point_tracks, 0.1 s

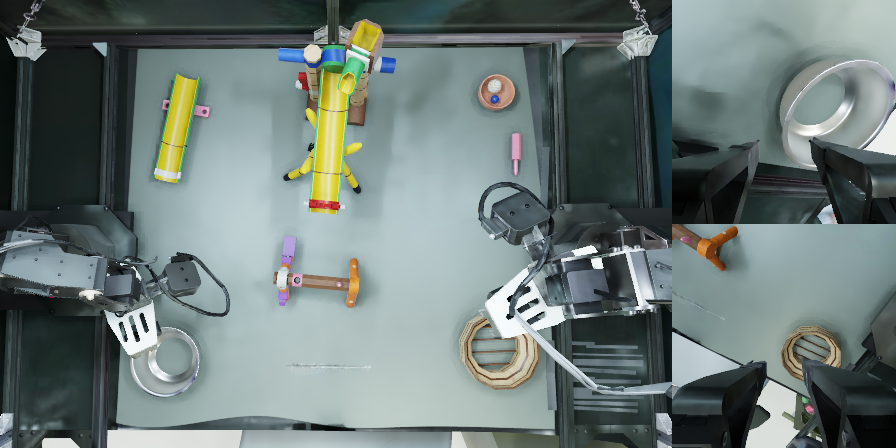R 223 104 586, -13 23 96, 89 -39 22, 27. L -326 173 763, -4 47 88, 47 79 -40, 34. Camera 854, 0 -7 -100
0: (562.2, 296.0, 0.470)
1: (491.0, 310.9, 0.581)
2: (520.1, 295.5, 0.591)
10: (118.6, 302.9, 0.657)
11: (150.3, 339.4, 0.752)
12: (141.0, 311.5, 0.774)

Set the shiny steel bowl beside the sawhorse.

0: (562.5, 296.0, 0.470)
1: (491.0, 311.0, 0.581)
2: (520.6, 295.4, 0.591)
10: (118.8, 303.2, 0.659)
11: (149.3, 339.4, 0.754)
12: (139.8, 312.1, 0.775)
